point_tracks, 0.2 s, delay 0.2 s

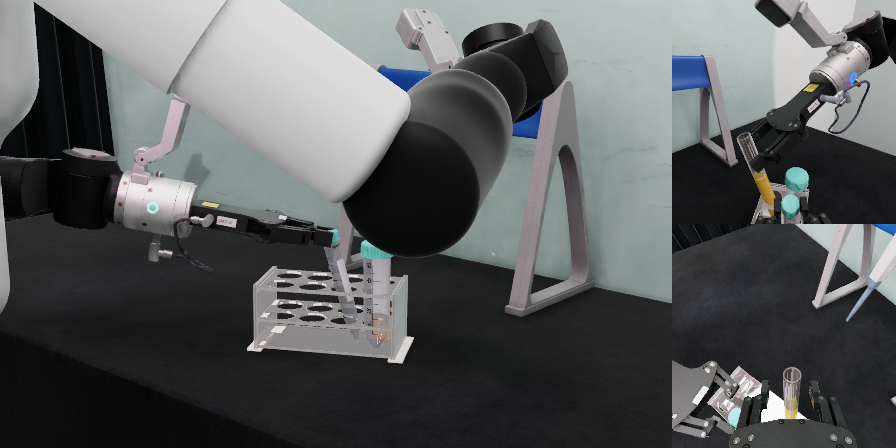R 47 -31 1209, -39 41 83, 91 2 42, 45. L -12 11 1168, 98 18 0, -3 18 -98, 21. Camera 410, 1 -97 -23
0: (430.6, 143.7, 1.110)
1: (352.4, 194.5, 1.195)
2: (406.2, 196.3, 1.223)
10: (212.4, 213.7, 1.168)
11: (324.2, 238.6, 1.148)
12: (325.8, 231.1, 1.189)

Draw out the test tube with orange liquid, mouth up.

0: (431.5, 145.0, 1.111)
1: (368.7, 195.6, 1.204)
2: (391.9, 196.3, 1.216)
10: (211.4, 218.1, 1.167)
11: (323.3, 242.4, 1.152)
12: (324.6, 236.6, 1.183)
